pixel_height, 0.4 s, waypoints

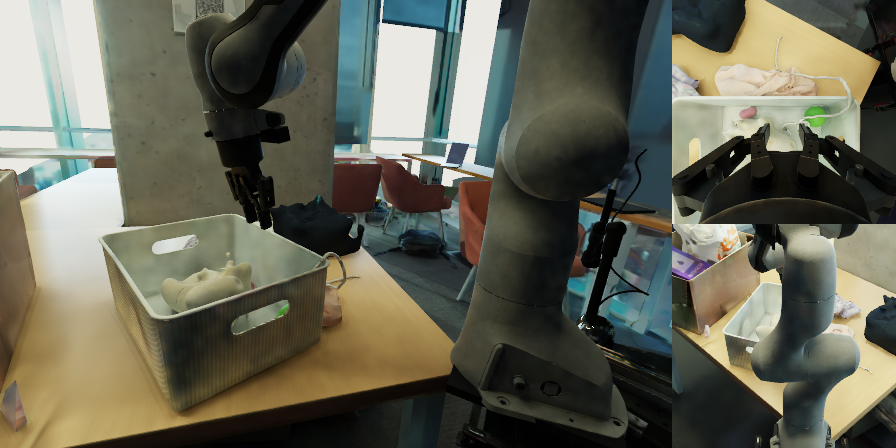R -141 197 640, 18 98 12, 67 -4 -74, 45. Camera 415, 1 30 95, 100 -5 0

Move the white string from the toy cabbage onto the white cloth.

R324225220500499488500
